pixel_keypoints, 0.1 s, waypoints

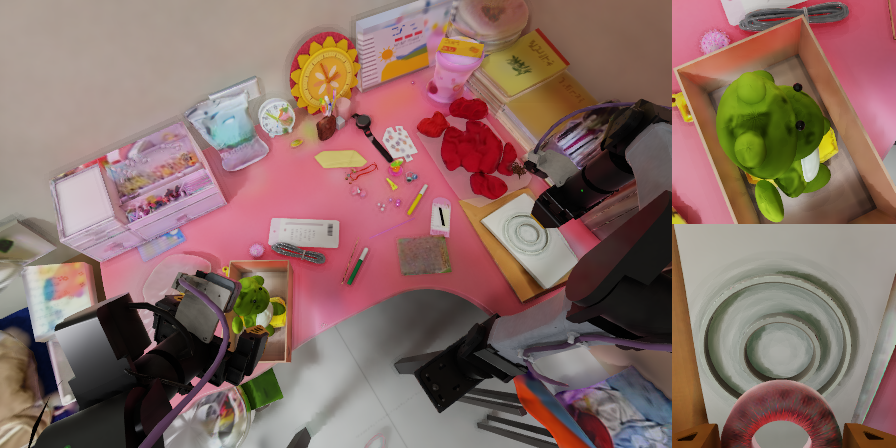R 412 -22 656, -2 38 93, 85 -48 21, 39. L -162 140 504, 24 -20 95, 92 34 -16, 92. Camera 702, 0 -40 -92

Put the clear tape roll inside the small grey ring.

R749446534697499529716479527 L335711498426663499357617499
